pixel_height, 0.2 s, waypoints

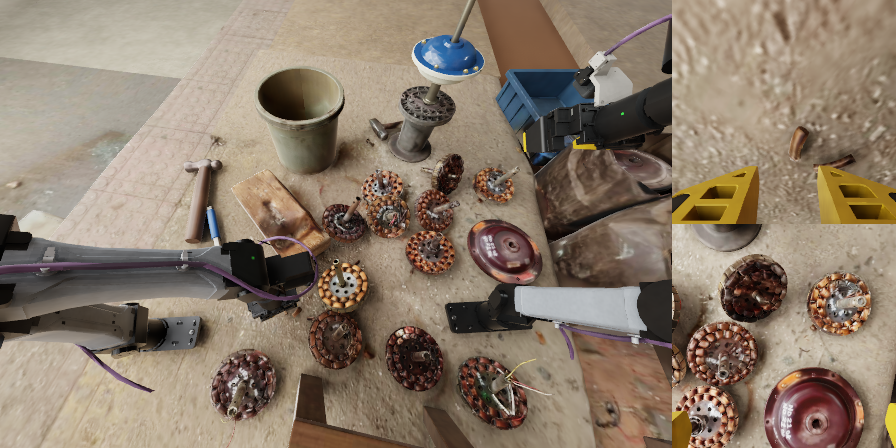R 423 302 332, -2 89 46, 100 -1 7, 93. L -118 581 70, 5 99 -14, 92 1 40, 26. Camera 617, 2 89 46, 100 -3 0

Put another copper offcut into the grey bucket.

R555143315 L283308023500500500499
